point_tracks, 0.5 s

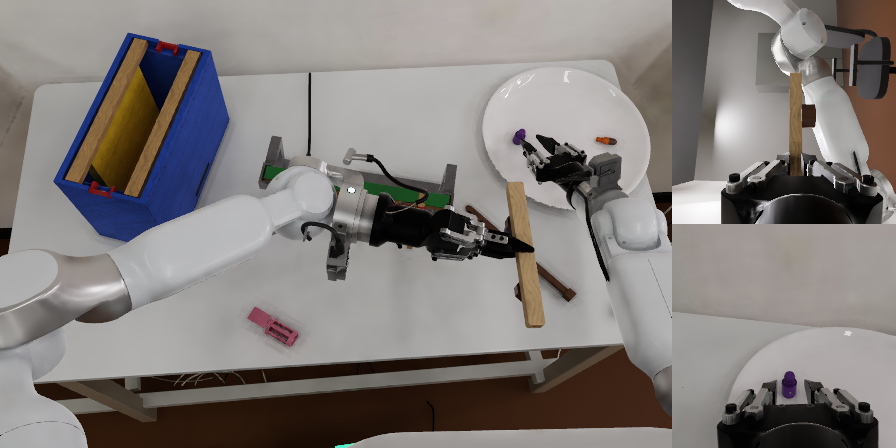R 361 -154 1190, -25 -55 79, 96 -26 13, 33. L 233 33 798, 97 21 -10, 0 41 91, 14. Camera 1081, 0 -40 -91
0: (566.4, 172.3, 1.095)
1: (518.2, 144.1, 1.187)
2: (544.6, 137.1, 1.193)
10: (428.2, 230.3, 0.809)
11: (520.4, 255.7, 0.813)
12: (527.6, 245.3, 0.783)

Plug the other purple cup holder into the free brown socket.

0: (558.5, 173.6, 1.126)
1: (511.2, 146.6, 1.218)
2: (536.6, 139.8, 1.226)
10: (428.3, 230.5, 0.809)
11: (521.9, 253.8, 0.807)
12: (526.2, 247.7, 0.789)
